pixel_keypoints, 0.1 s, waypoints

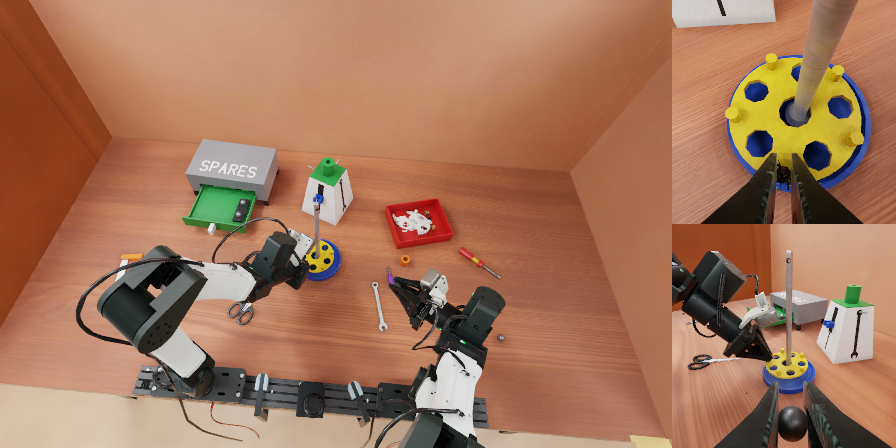R 132 132 797, -77 -50 39, 63 -63 45, 17. L -89 104 974, 38 -8 92, 82 48 -30, 8. Camera 920, 2 -55 -83

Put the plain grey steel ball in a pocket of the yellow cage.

R609639499557596503563585495 L448573506472562508467557505
